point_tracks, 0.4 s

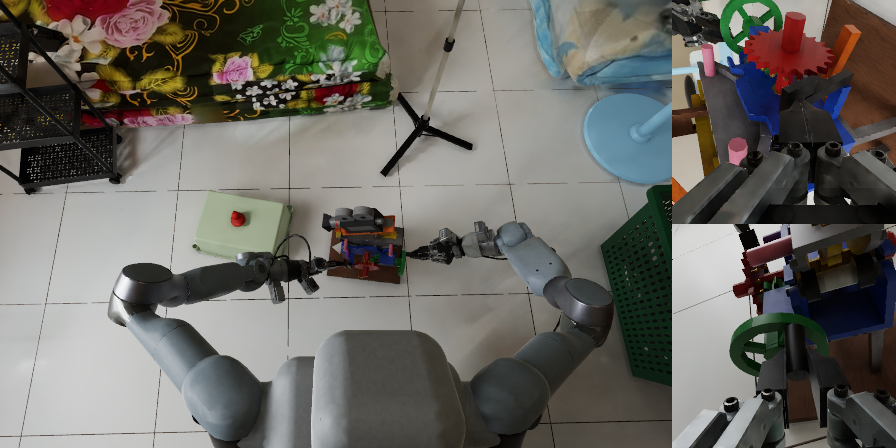R 240 95 1386, -88 19 44, 11 -82 56, 15. L 16 122 1374, 88 -7 48, -42 38 82, 0. Camera 1515, 0 -32 -95
0: (452.1, 248.5, 1.333)
1: (413.6, 259.7, 1.377)
2: (413.7, 250.1, 1.396)
10: (305.7, 268.0, 1.317)
11: (339.9, 264.7, 1.382)
12: (342.7, 262.6, 1.366)

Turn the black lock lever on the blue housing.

0: (452.0, 248.6, 1.333)
1: (413.5, 257.7, 1.381)
2: (413.6, 252.1, 1.392)
10: (310.3, 268.8, 1.314)
11: (344.5, 265.5, 1.379)
12: (347.3, 263.5, 1.362)
